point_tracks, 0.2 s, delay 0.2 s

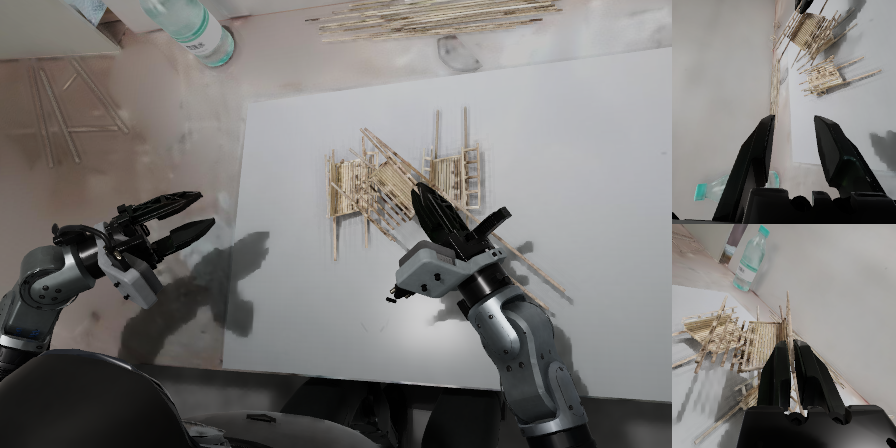R 93 -33 579, -47 -80 37, 52 -59 -62, 4. L -155 -14 607, 90 -40 19, 18 72 67, 34. Camera 685, -30 -18 -94
0: (486.2, 287.4, 0.535)
1: (415.4, 200.7, 0.587)
2: (429.4, 186.6, 0.571)
10: (95.9, 255.6, 0.584)
11: (207.9, 229.0, 0.625)
12: (190.9, 193.6, 0.589)

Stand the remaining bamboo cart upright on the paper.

0: (541.2, 298.7, 0.523)
1: (503.0, 191.3, 0.571)
2: (521.7, 185.3, 0.562)
10: (95.8, 255.5, 0.584)
11: (208.0, 229.3, 0.626)
12: (190.7, 193.2, 0.589)
